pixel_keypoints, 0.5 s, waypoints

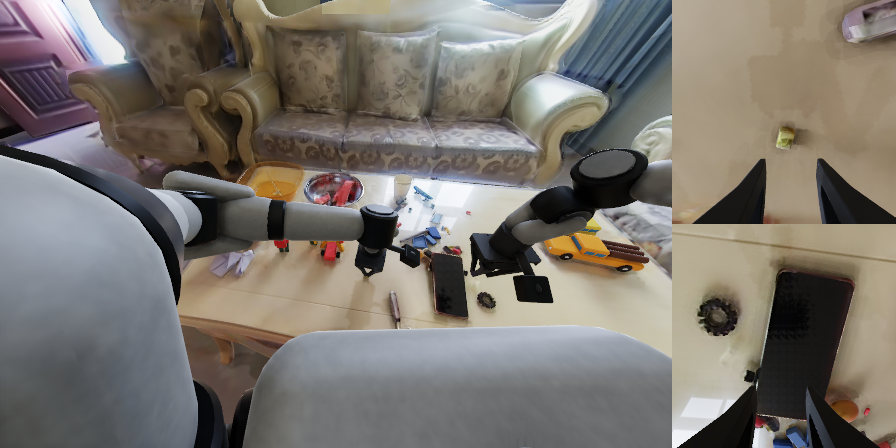R 322 106 470, -1 70 72, -100 -4 3, 29. L 87 119 570, 0 70 72, -27 69 -67, 30. Base. Camera 538, 0 -70 -72

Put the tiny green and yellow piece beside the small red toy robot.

R677518500657572500631570501 L540528523530583517538558520 B500500500
